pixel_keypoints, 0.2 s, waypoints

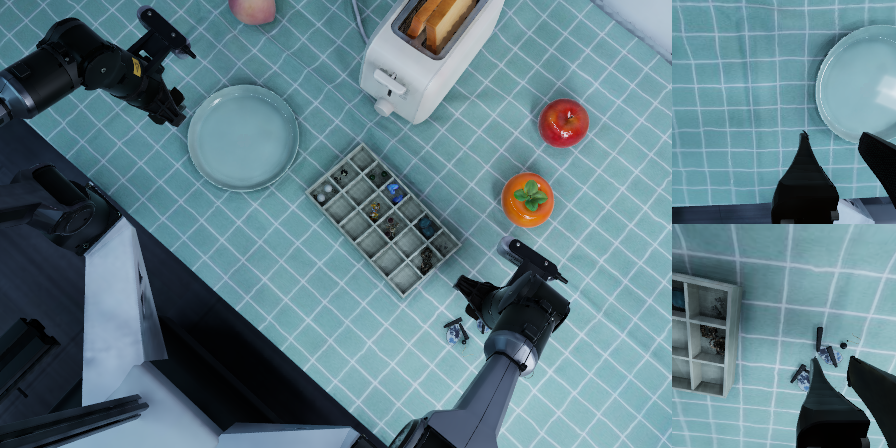R 228 134 970, -2 20 98, 81 57 -10, 28. L -252 -188 961, 16 2 99, 72 68 -13, 49. Camera 1030, -1 -19 -98

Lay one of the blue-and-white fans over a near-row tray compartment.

R669618509634614508660644507 L292282500348335500314287500
